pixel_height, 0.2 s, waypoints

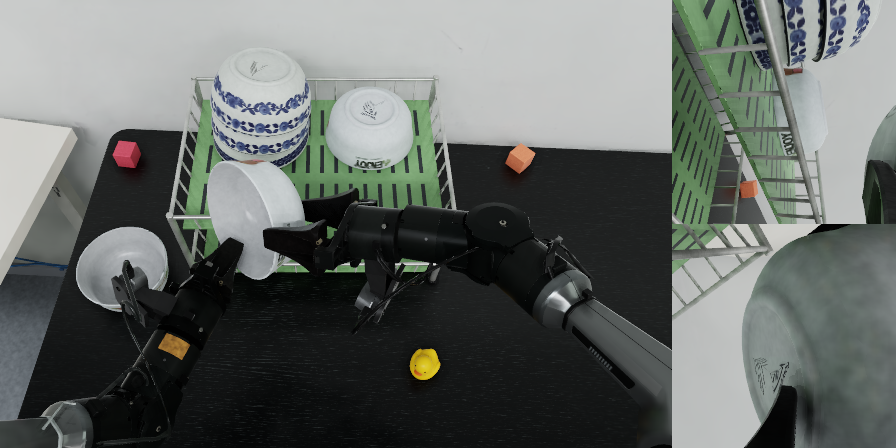R -41 531 322, -93 26 27, -36 -52 -77, 77. L -124 610 333, 35 8 93, 23 -97 0, 5. Camera 859, 1 85 52, 100 -1 0

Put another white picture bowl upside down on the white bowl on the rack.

R294225329501499500474 L231250250500501501520
